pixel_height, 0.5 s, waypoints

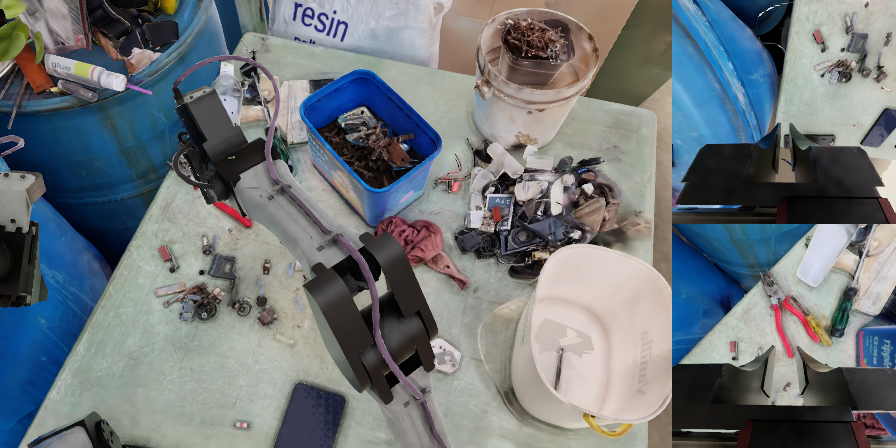R -185 708 478, -37 71 60, 86 1 51, 32. L -389 635 259, 5 91 41, 99 0 -11, 13. Camera 815, 0 87 49, 100 0 0

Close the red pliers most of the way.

R204178067503492500501 L035290181500500500499
